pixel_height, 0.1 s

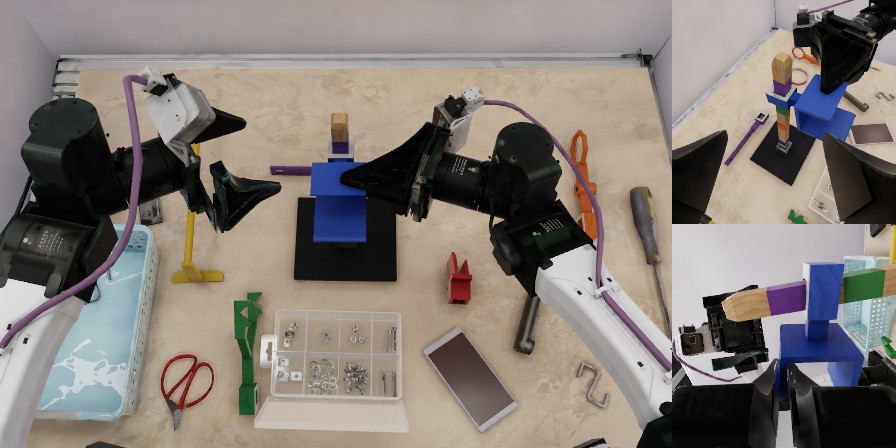R 13 645 341, -93 8 36, 3 99 -14, 6. L -105 602 350, 86 17 48, 49 1 -87, 88. Camera 983, -2 92 40, 100 2 0

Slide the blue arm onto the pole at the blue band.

R357185312501500501494 L251152381500500500501
